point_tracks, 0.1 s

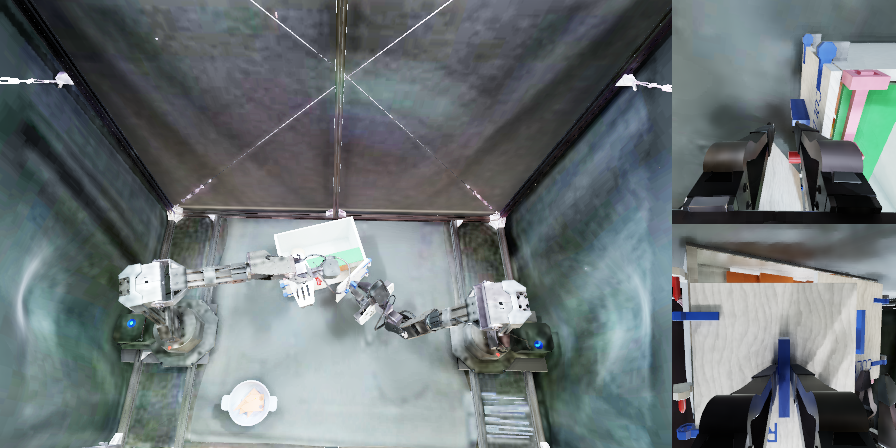R 57 194 1177, -70 -49 52, -69 63 -34, 8. L -87 193 1142, 16 40 90, -26 -87 43, 16. Camera 1242, 2 -46 -89
0: (384.3, 310.4, 1.116)
1: (357.4, 283.7, 1.182)
2: (351.4, 289.8, 1.173)
10: (296.9, 277.5, 1.033)
11: (305.5, 283.0, 1.149)
12: (308.2, 294.3, 1.134)

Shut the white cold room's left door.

0: (384.7, 310.6, 1.117)
1: (357.2, 284.8, 1.183)
2: (352.8, 289.2, 1.176)
10: (296.8, 278.6, 1.034)
11: (305.4, 284.3, 1.149)
12: (308.0, 295.5, 1.134)
